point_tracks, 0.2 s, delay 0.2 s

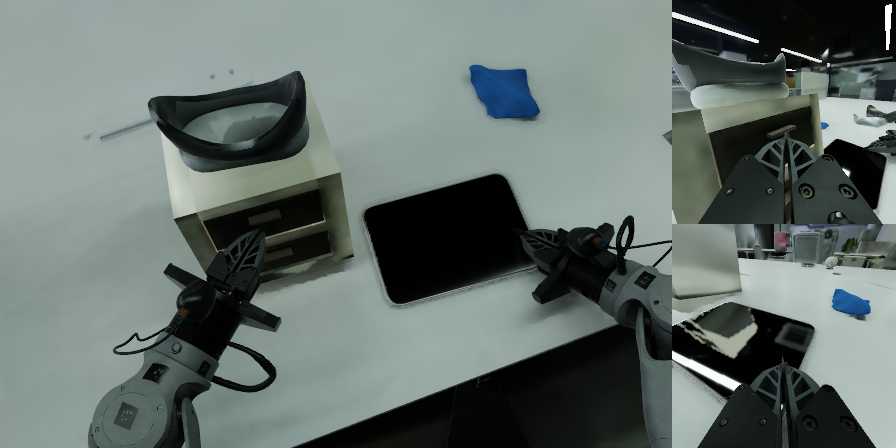R 271 14 914, -54 -39 74, 75 -63 22, 0. L -91 6 756, 44 -81 38, 90 39 -21, 0. Camera 875, -5 -39 -92
0: (589.7, 269.9, 0.825)
1: (515.9, 237.9, 0.912)
2: (525.2, 229.3, 0.916)
10: (209.8, 314.9, 0.710)
11: (268.4, 232.4, 0.754)
12: (254.1, 226.0, 0.758)

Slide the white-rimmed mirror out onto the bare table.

0: (610.4, 273.5, 0.828)
1: (536.9, 240.5, 0.918)
2: (546.5, 232.4, 0.922)
10: (209.8, 314.6, 0.710)
11: (268.3, 232.1, 0.753)
12: (254.0, 225.6, 0.758)
